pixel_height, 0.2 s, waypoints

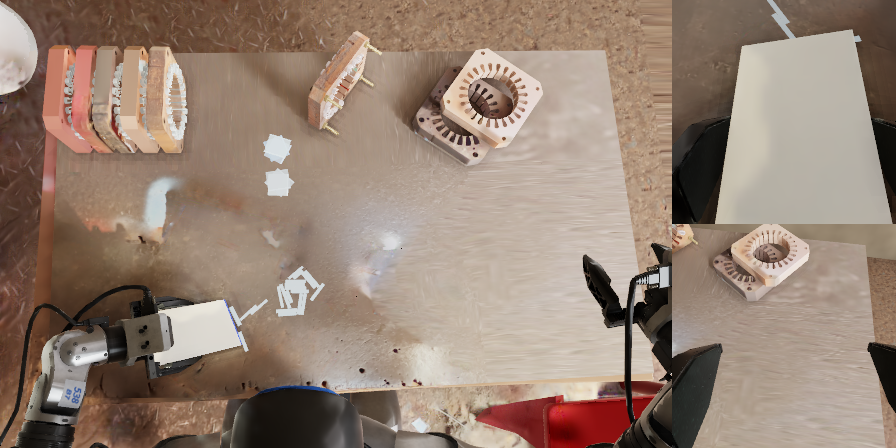R 363 616 90, -14 60 79, 99 1 17, 82. L -179 842 8, 76 63 16, 19 1 -98, 76. Camera 860, 5 98 20, 100 -5 0

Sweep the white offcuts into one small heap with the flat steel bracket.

R624257244500500500501 L203331015496497498485
